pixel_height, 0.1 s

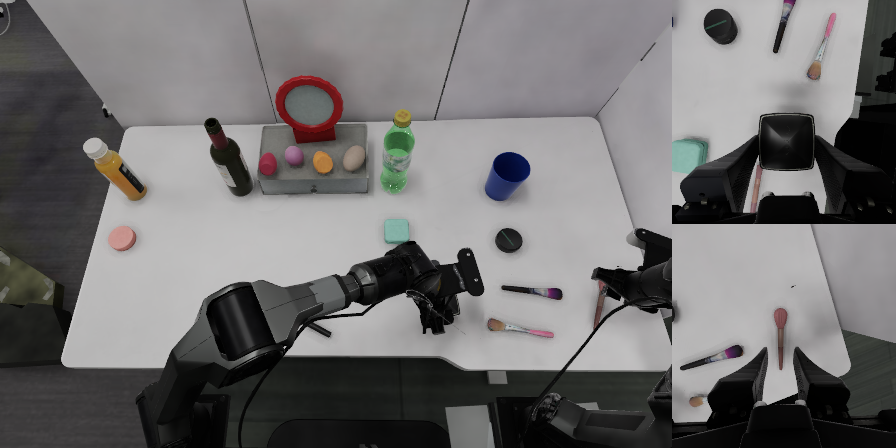R 490 785 219, 7 98 16, 90 0 -44, 32. L 153 789 212, 31 95 4, 13 0 -99, 70. Camera 854, -4 90 43, 100 5 0

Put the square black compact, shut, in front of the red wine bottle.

R618294069500500500499 L418294067498490502495
